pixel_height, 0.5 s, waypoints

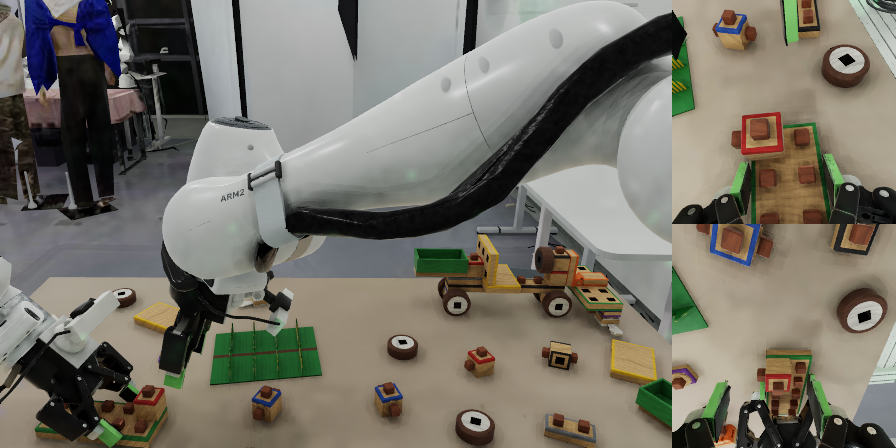R -203 434 585, -26 96 2, -10 0 -99, 66. L -284 513 569, 70 71 -7, -11 0 -99, 64. Camera 528, 0 36 93, 100 0 0

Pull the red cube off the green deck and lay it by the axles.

R156373081500500499501 L128421015500500500460
